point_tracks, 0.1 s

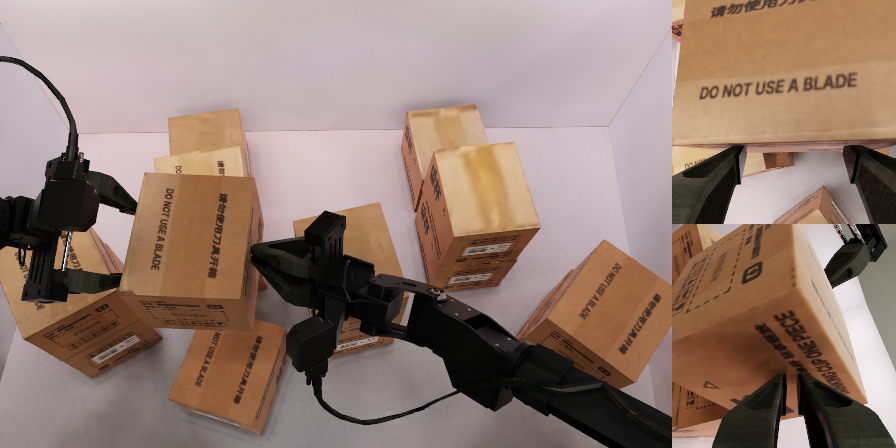R -85 33 665, -88 -29 38, 1 -81 -58, 6. L -233 25 659, 61 24 76, -4 96 -27, 69. Camera 985, 0 -44 -90
0: (355.3, 288.4, 0.619)
1: (261.7, 262.5, 0.672)
2: (260.3, 244.3, 0.657)
10: (20.3, 220.6, 0.568)
11: (123.3, 285.6, 0.647)
12: (134.3, 208.7, 0.671)

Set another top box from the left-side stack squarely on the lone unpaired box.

0: (351.7, 338.8, 0.618)
1: (255.2, 312.2, 0.667)
2: (254.0, 294.9, 0.652)
10: (40.6, 248.4, 0.571)
11: (136.3, 316.8, 0.646)
12: (155.0, 239.6, 0.670)
